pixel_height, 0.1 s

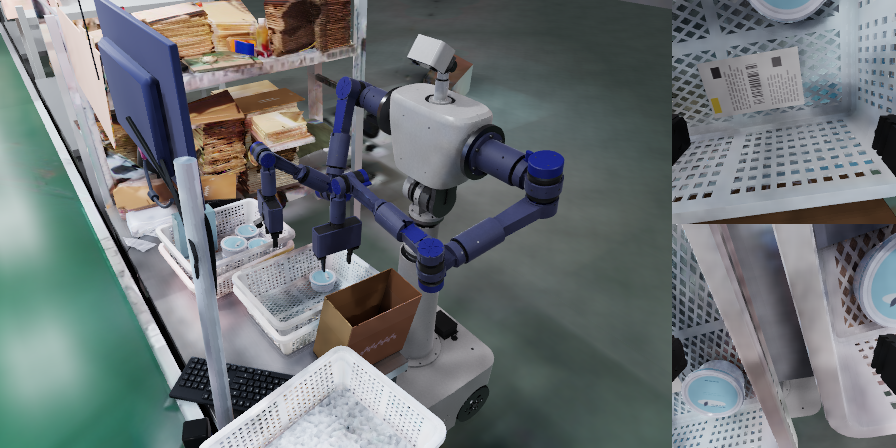R -217 983 1359, -2 100 -5, -38 3 92, 82. L 1 986 1220, -2 100 1, 88 1 47, 82. Camera 1188, 0 56 83, 100 0 0

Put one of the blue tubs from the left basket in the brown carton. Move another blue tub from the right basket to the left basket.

R253232219501501498500 L331269156501506501500
